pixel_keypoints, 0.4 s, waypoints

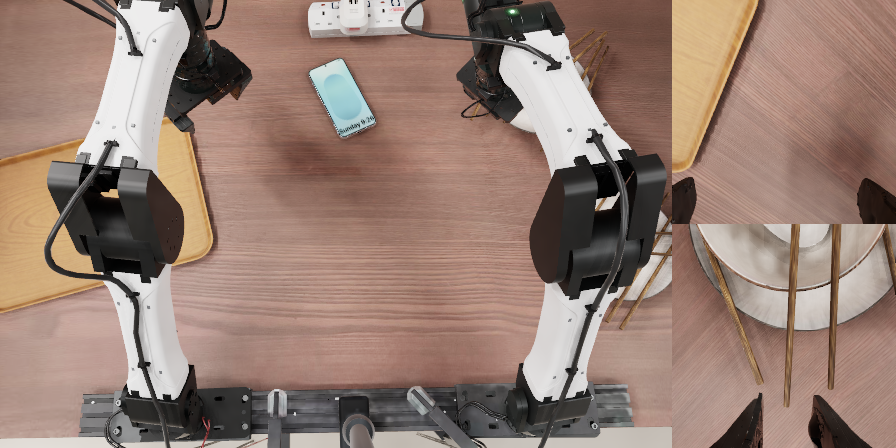R 246 -191 872, 26 9 96, 66 71 -24, 20. L -182 -167 829, 0 33 95, 74 -64 22, 80. Camera 889, -1 -30 -95

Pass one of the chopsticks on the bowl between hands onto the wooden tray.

R662275512653305509669327511 L355247500401290499351351502
